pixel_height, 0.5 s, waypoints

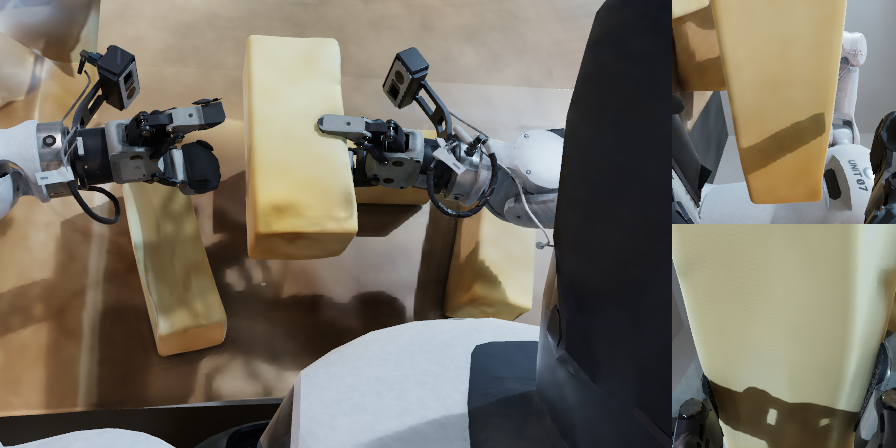R 105 626 374, -100 1 10, 1 100 -1, 80. L 0 623 364, 97 0 25, 0 -100 0, 103. Camera 847, 18 90 40, 98 -20 0

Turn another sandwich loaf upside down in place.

R317144224500500501460 L268144222500500500501
